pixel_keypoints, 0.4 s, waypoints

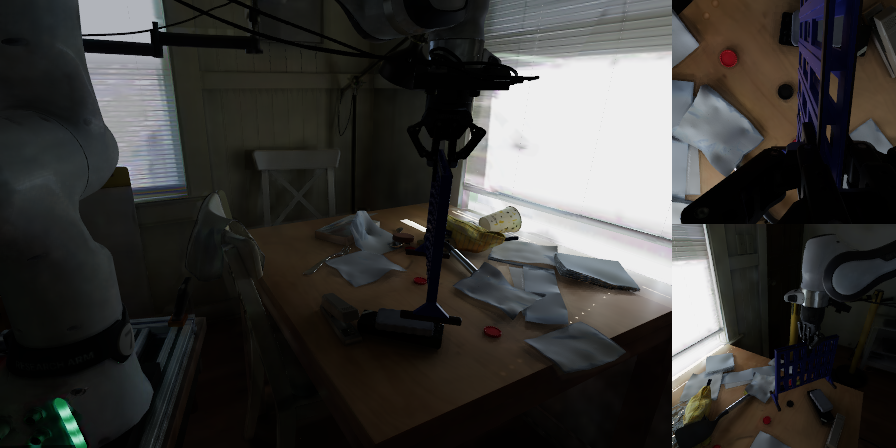R 188 -88 690, -1 94 34, -98 -8 19, 17. Camera 448, 0 -94 -33

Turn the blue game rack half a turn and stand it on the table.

R616330511614432520605434497
